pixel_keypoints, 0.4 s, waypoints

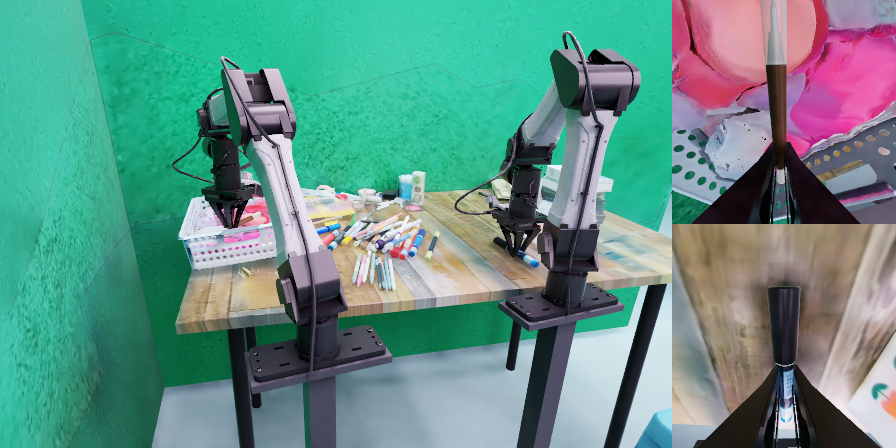R 418 61 1000, 0 94 33, 97 -8 25, 15. L -237 5 971, 0 96 29, 90 13 -42, 12. Camera 421, -1 -94 -35

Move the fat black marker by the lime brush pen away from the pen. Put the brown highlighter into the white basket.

R686465500675539502682538498 L392426502398505504391503499
